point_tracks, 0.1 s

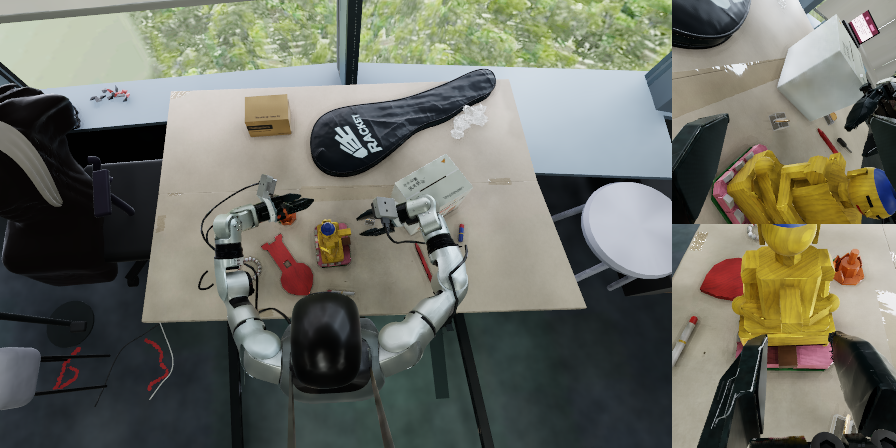R 68 5 957, -87 29 41, -15 -93 34, 36. L -85 -66 962, 86 -32 39, 47 20 -86, 80. Camera 1039, 0 -33 -94
0: (406.0, 212.0, 0.908)
1: (364.3, 236.2, 0.948)
2: (360.5, 216.0, 0.967)
10: (259.8, 212.9, 0.915)
11: (311.0, 201.7, 0.919)
12: (296.1, 196.3, 1.005)

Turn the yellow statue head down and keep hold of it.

0: (394.0, 216.6, 0.925)
1: (353.2, 240.1, 0.963)
2: (349.6, 220.1, 0.982)
10: (259.8, 212.9, 0.915)
11: (311.1, 201.7, 0.919)
12: (296.1, 196.3, 1.005)
